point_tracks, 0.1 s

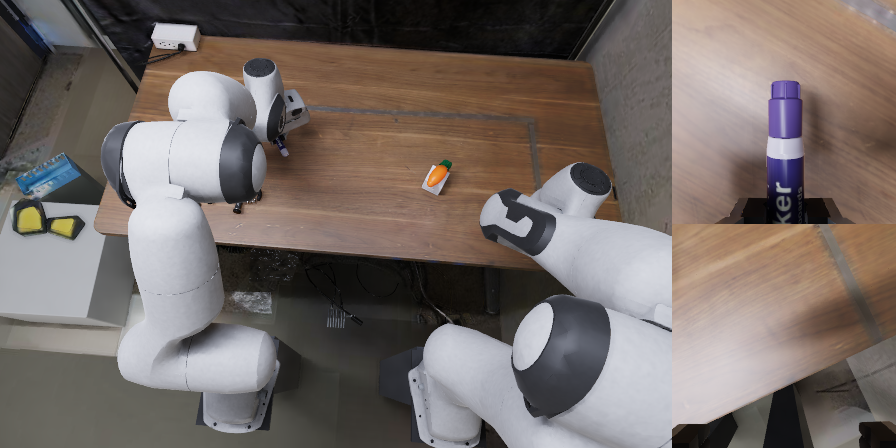R 423 25 930, -1 36 93, 87 46 -17, 78. L -167 -245 1146, 1 36 93, 89 -42 16, 18. Camera 1046, 1 -36 -93
0: (543.1, 215.3, 0.818)
1: (498.0, 225.3, 0.938)
2: (537.9, 244.7, 0.922)
10: (271.2, 112.6, 1.034)
11: (283.9, 136.0, 1.149)
12: (271.7, 141.2, 1.143)

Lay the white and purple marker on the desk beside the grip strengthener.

0: (543.2, 215.2, 0.818)
1: (498.0, 225.3, 0.939)
2: (538.0, 244.7, 0.922)
10: (252.5, 126.8, 1.024)
11: (263.4, 149.5, 1.138)
12: (257.9, 153.6, 1.134)
